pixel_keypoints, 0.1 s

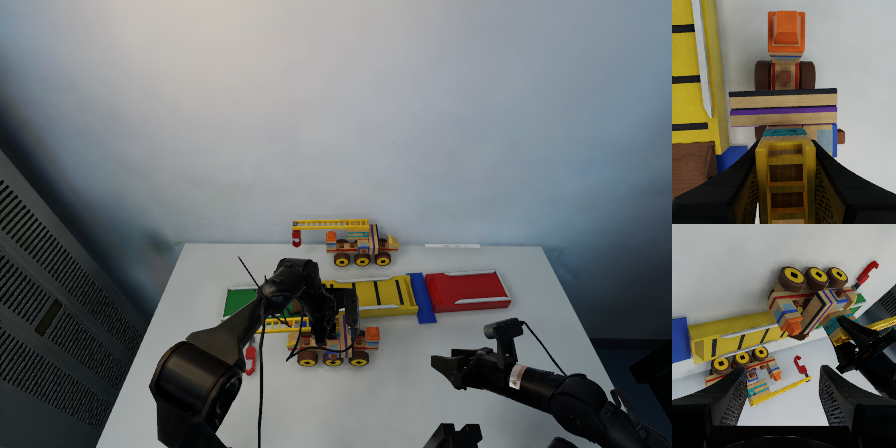R 216 262 663, -59 3 81, -81 -3 -59, 54. L -11 242 796, 28 67 69, 1 72 -70, 32. Camera 872, -1 -70 -72

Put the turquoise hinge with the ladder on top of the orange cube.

R671731500621695498599706503 L479614500495676491495633510
